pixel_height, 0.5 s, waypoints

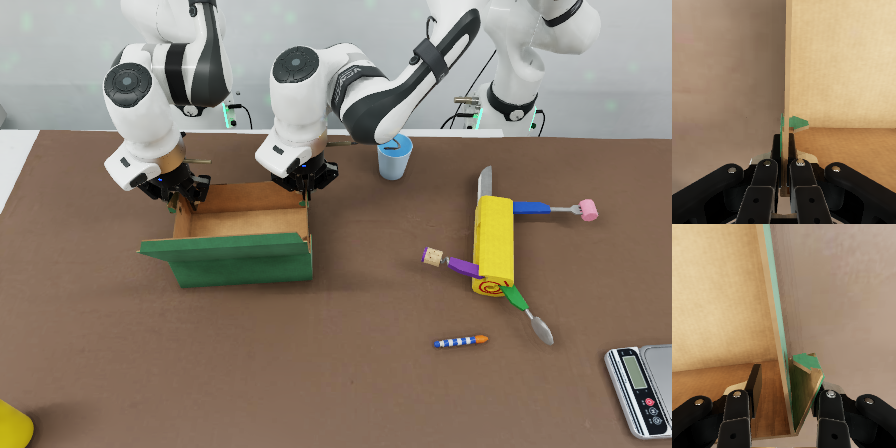R -303 826 659, -1 99 14, -100 -2 5, 40. L -58 819 679, 0 99 11, -100 1 -8, 6. Camera 896, 0 81 59, 100 0 0

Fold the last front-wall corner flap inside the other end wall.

R183199079497487497494 L306194076500500500494
